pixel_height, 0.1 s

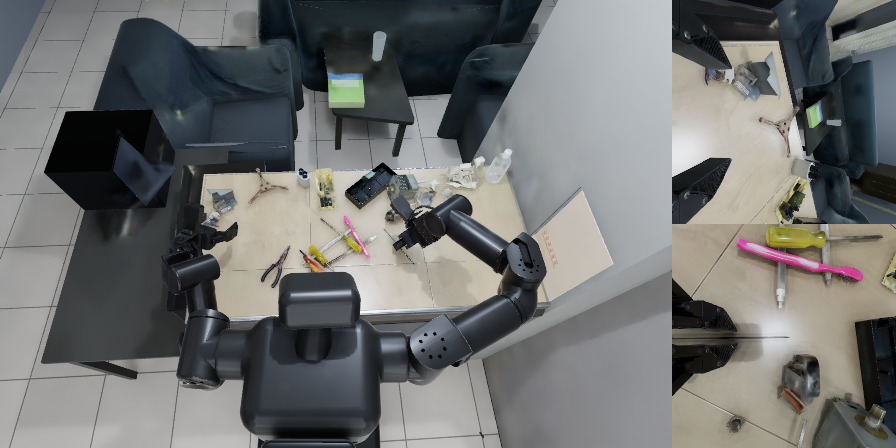R 254 1243 589, -15 97 21, 82 0 58, 13. L -350 1146 631, 24 59 77, 95 0 -30, 103. Camera 1260, 2 88 47, 100 -2 0

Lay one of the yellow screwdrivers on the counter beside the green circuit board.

R400243027500500500501
